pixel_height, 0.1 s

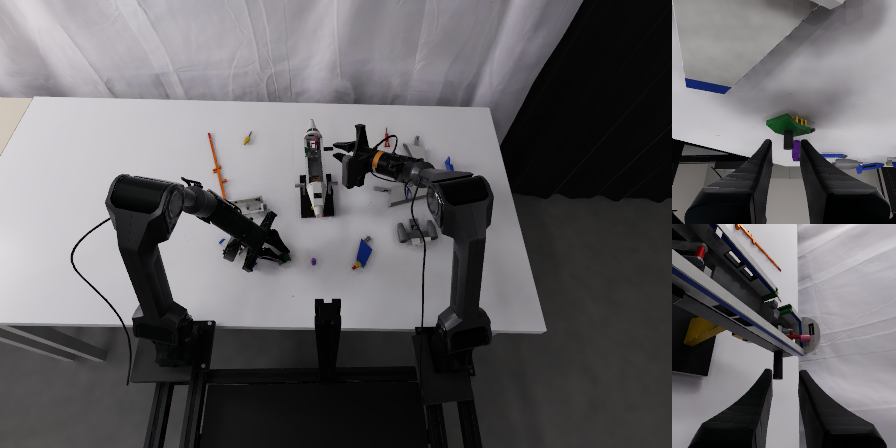R 26 797 680, -75 35 57, -3 -87 49, 22. L -119 887 411, 68 70 -21, 28 2 96, 23. Camera 918, 2 87 49, 100 -2 0

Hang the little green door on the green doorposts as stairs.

R339151121500500500501 L282255030501500501501
